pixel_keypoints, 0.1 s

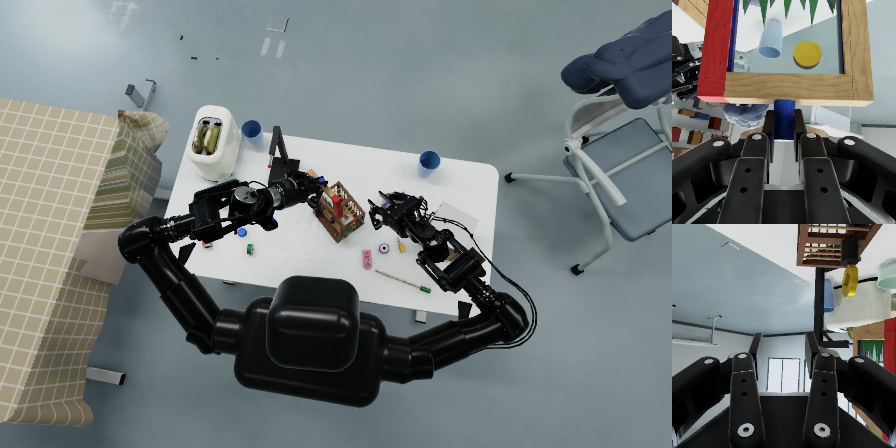R 120 -75 1222, -49 -51 70, -79 60 -12, 38. L -40 -114 1127, 68 -28 68, -64 -69 35, 17. Camera 1444, -1 -28 -96

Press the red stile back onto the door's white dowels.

R564493500549453501531473500 L434456506464434505470442510
